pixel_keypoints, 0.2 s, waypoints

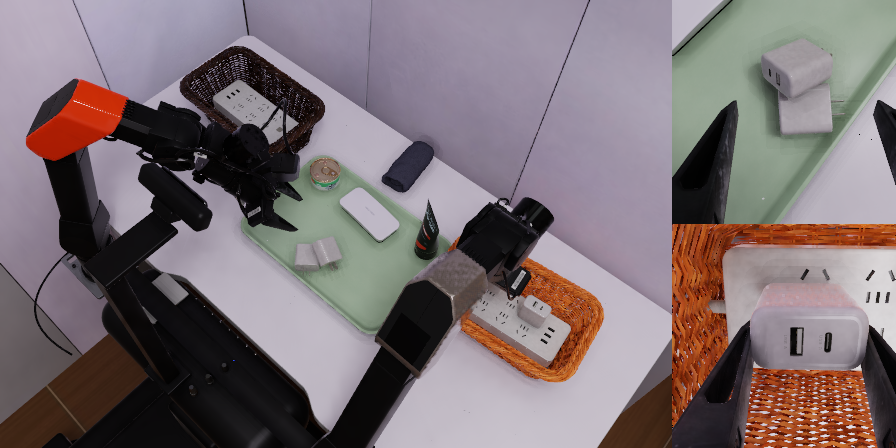R 280 93 1144, 20 28 94, 80 51 -32, 47. L -76 -20 1155, 71 44 55, -9 83 -55, 65. Camera 1115, 0 -55 -84

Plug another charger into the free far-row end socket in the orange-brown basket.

R660559504652577497662587510 L406436501455515500461453502
